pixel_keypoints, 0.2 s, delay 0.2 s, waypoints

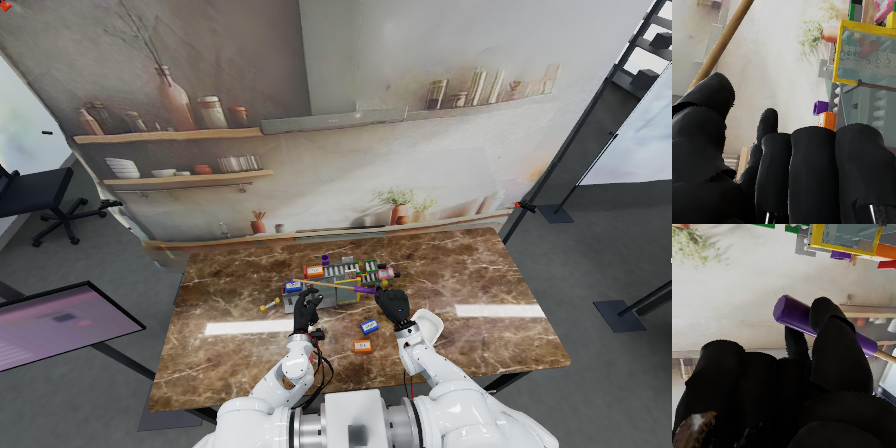R 143 236 1041, -74 -17 65, -19 98 3, 18, tips 12 -129 205, 18 -157 188, -24 -127 100, -12 -129 91, 9 -120 82. L -59 242 1019, 60 -80 5, -32 -18 93, 37, tips -30 120 205, -17 161 197, -28 125 101, -16 122 93, 2 118 86. Camera 1237, -2 -66 -75

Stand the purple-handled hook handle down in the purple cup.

R546620513517595505516603506t499500500i500500500 L462648500481600504485612494t501501500i501499499
